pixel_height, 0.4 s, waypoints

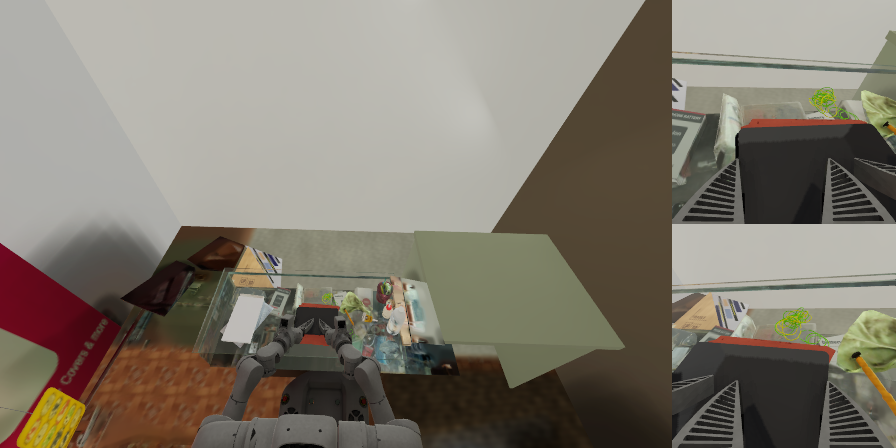R -15 1239 530, -26 64 73, 97 18 19, 81. L -142 1238 535, 29 63 72, 96 -17 -23, 81. Camera 1279, 1 73 69, 100 -1 0

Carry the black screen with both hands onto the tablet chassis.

R328321040501499502499 L304320040500501498499
